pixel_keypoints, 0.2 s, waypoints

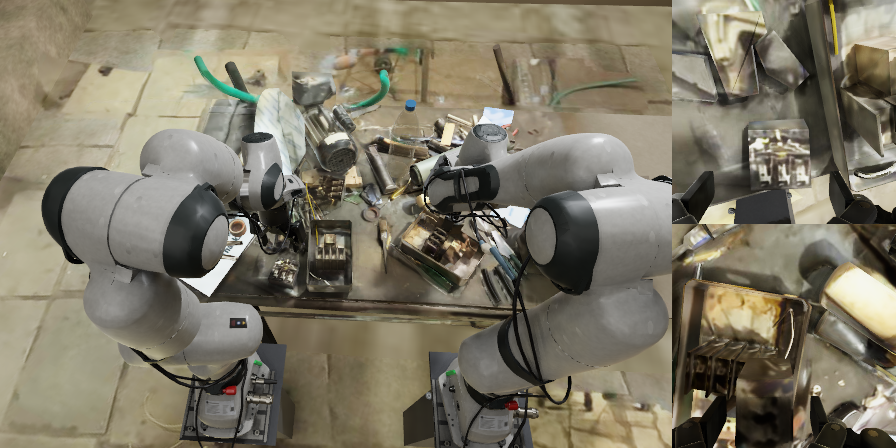R 323 -13 1162, 0 51 86, 50 -75 44, 68. L -152 66 1143, 6 73 68, 95 16 -26, 89. Camera 1115, -1 -51 -86

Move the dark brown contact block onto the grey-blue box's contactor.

R625457500609509502619478499 L438487500464541500428530500
